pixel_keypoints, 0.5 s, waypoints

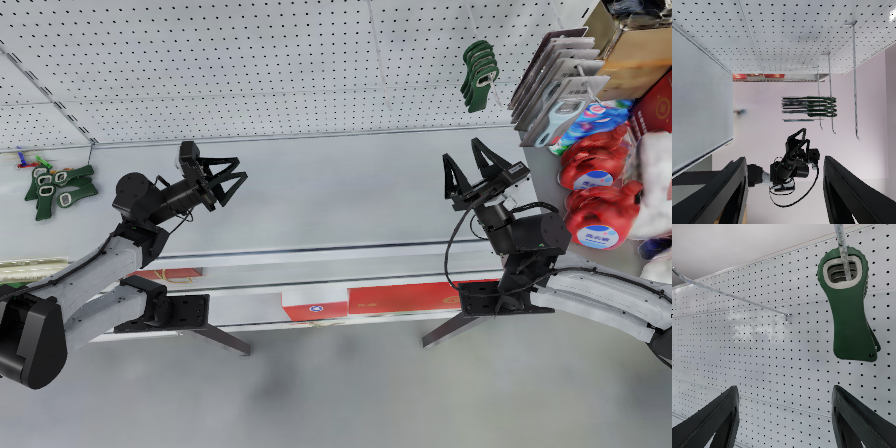R 224 -125 703, -48 -88 -6, 85 -48 20, 61. L -200 -108 799, 88 -46 14, -5 -39 -92, 53. Camera 928, -1 -39 -92

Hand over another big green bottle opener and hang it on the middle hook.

R656487483604416487642382489 L346460500396405496406434503
